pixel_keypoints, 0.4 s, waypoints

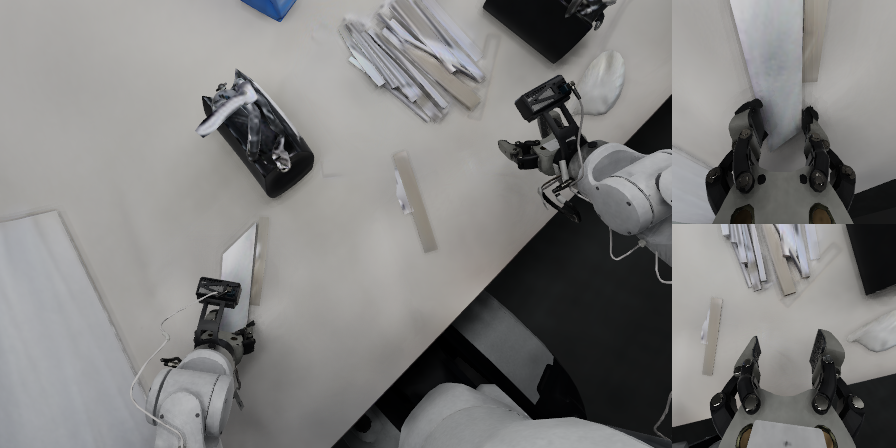R 318 -155 750, -30 -48 83, 87 -50 3, 73. L -195 193 829, 0 -20 98, 99 15 3, 50. Camera 853, 0 -7 -100

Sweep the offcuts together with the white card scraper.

R735403500661385500705348500 L425700500451655500417654501
